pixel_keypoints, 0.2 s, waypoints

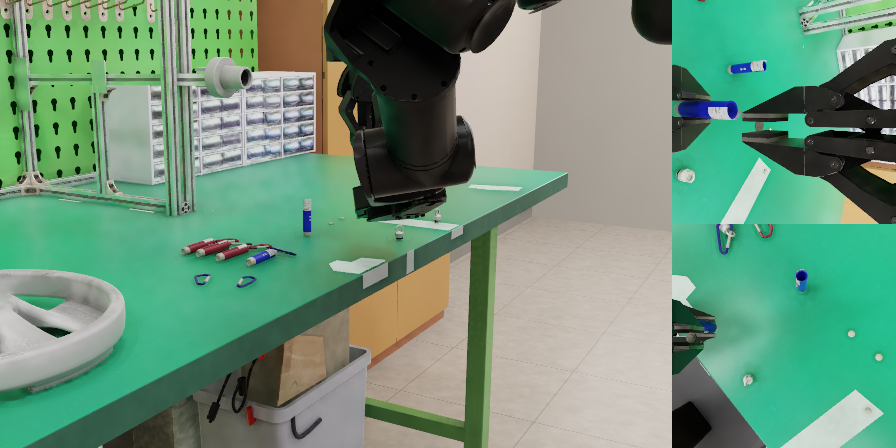R 49 -94 1196, 0 98 22, 95 -7 32, 7. L 43 -24 1193, -30 17 94, 95 -7 32, 13. Camera 297, 0 -98 -22

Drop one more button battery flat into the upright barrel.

R530281493524406494537404492 L559450500536475499523476502
